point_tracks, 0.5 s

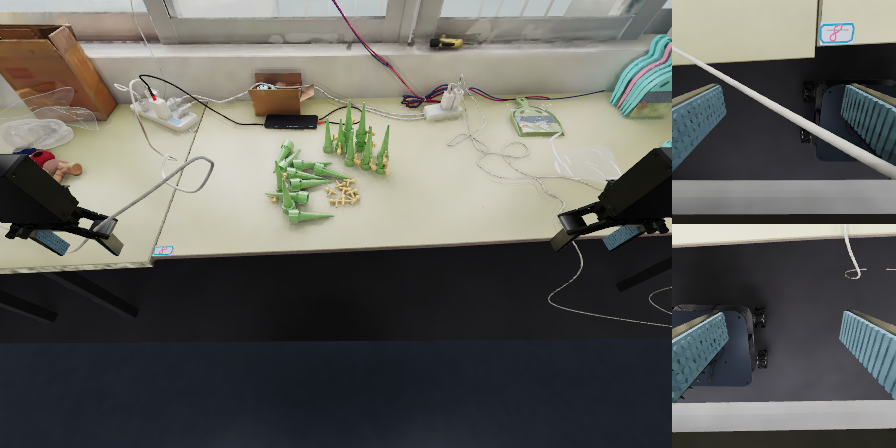R 430 39 511, -1 56 83, 100 -1 2, 84. L -432 47 517, -1 58 82, 100 0 1, 84. Base. Head 0 56. Camera 543, 0 -57 -82
0: (640.3, 203.5, 0.412)
1: (551.3, 246.4, 0.510)
2: (609.5, 245.4, 0.512)
10: (36.8, 208.8, 0.419)
11: (122.6, 250.7, 0.517)
12: (63.5, 250.6, 0.516)
base: (0.000, 0.000, 0.000)
head: (0.000, 0.969)

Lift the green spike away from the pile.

0: (640.4, 203.4, 0.412)
1: (551.5, 246.4, 0.510)
2: (609.6, 245.3, 0.513)
10: (36.6, 208.9, 0.419)
11: (122.5, 250.8, 0.517)
12: (63.4, 250.8, 0.516)
base: (0.026, 0.000, 0.000)
head: (0.000, 0.968)
